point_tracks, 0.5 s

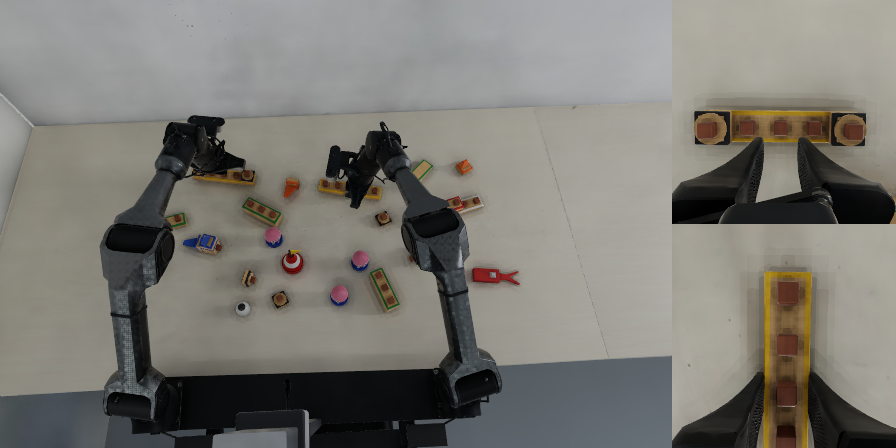R 38 -92 1124, -27 34 90, 16 -91 39, 31. L -291 -139 1084, 2 14 99, 99 12 -4, 26. Camera 1013, 1 -40 -92
0: (366.3, 166.5, 1.016)
1: (349.4, 196.8, 1.114)
2: (352.4, 179.4, 1.134)
10: (202.6, 153.3, 0.965)
11: (227.3, 168.9, 1.083)
12: (209.2, 166.9, 1.085)

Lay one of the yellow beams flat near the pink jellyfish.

0: (362.2, 161.3, 0.965)
1: (345.7, 188.4, 1.068)
2: (346.9, 181.2, 1.076)
10: (202.5, 153.3, 0.965)
11: (227.2, 168.9, 1.083)
12: (209.3, 166.9, 1.085)
